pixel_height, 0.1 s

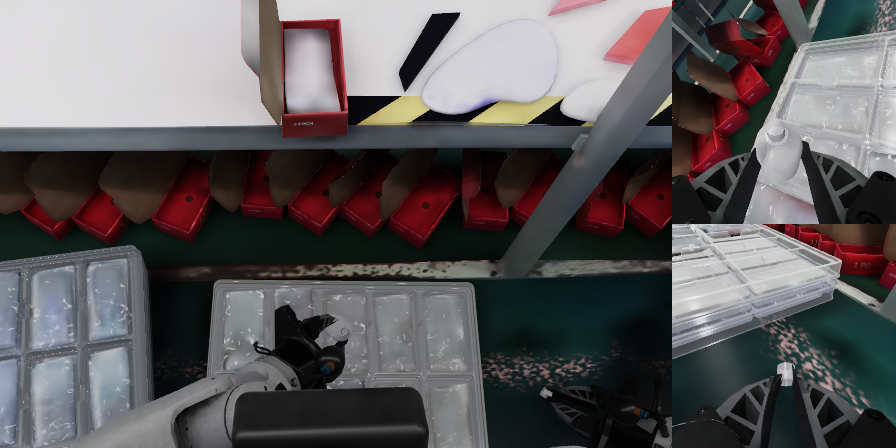R 369 1071 219, -69 54 48, 55 -3 84, 13. L 37 969 290, 49 62 61, 40 46 -79, 33. Camera 1117, 3 90 43, 100 -4 0

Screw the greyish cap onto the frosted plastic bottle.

R559389093524520524487 L340316150506506503467
